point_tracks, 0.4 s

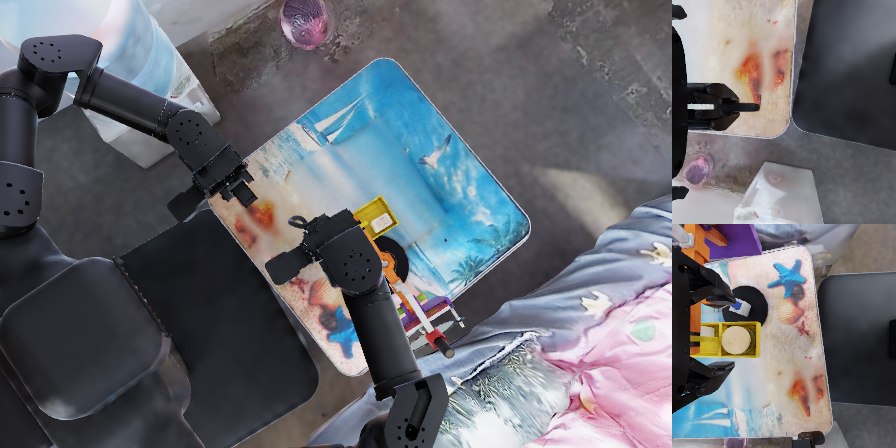R -3 45 1292, 2 11 99, -51 -85 10, 71. L -222 -85 1433, 1 12 99, -66 -75 10, 12. Camera 1497, 0 -12 -99
0: (332.9, 241.4, 1.172)
1: (346.1, 265.7, 1.287)
2: (322.8, 226.8, 1.296)
10: (227.1, 175.4, 1.314)
11: (231.9, 180.7, 1.435)
12: (241.0, 191.2, 1.432)

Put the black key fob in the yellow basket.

0: (333.6, 245.4, 1.164)
1: (346.6, 269.7, 1.278)
2: (323.2, 230.2, 1.288)
10: (232.2, 176.1, 1.311)
11: (238.2, 183.3, 1.431)
12: (244.0, 189.9, 1.429)
